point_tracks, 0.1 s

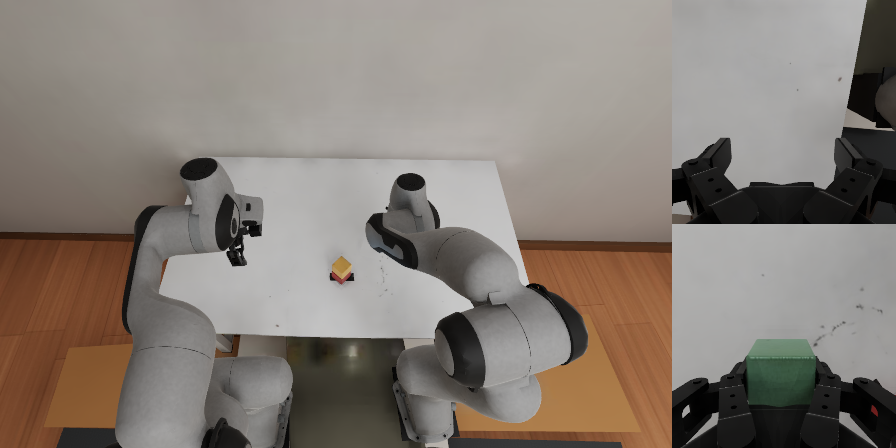R 194 66 1145, 3 52 85, -57 70 -42, 44. L -248 63 935, 3 51 86, 8 85 -52, 85. Camera 1133, 0 -52 -85
0: (399.8, 224.9, 1.043)
1: (399.9, 237.0, 1.159)
2: (390.1, 251.2, 1.132)
10: (230.7, 224.7, 0.832)
11: (242.5, 265.6, 0.908)
12: (244.7, 230.8, 0.962)

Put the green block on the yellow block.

0: (385.3, 228.2, 1.021)
1: (382.9, 244.6, 1.128)
2: (378.7, 249.9, 1.118)
